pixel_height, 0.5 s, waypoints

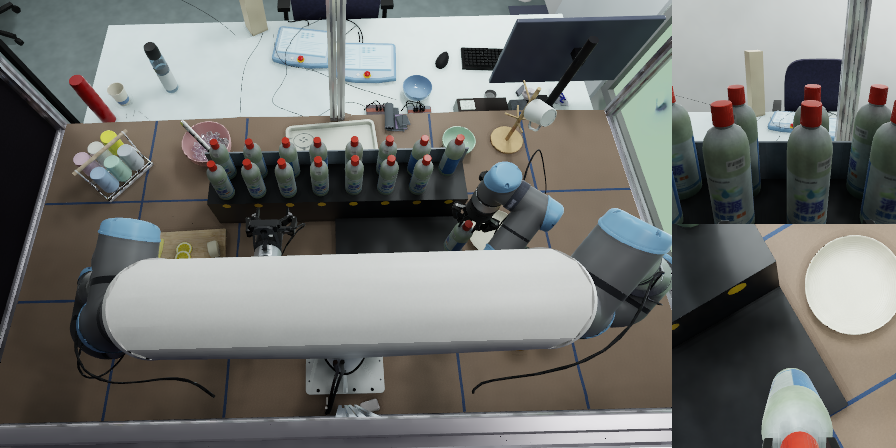R 389 1168 482, 0 100 0, 87 0 -49, 39. L -207 1156 538, -2 35 94, 100 0 2, 87. Camera 1496, -1 92 39, 100 1 0

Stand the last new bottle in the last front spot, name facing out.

R470194383500403500461 L273209340500500500501
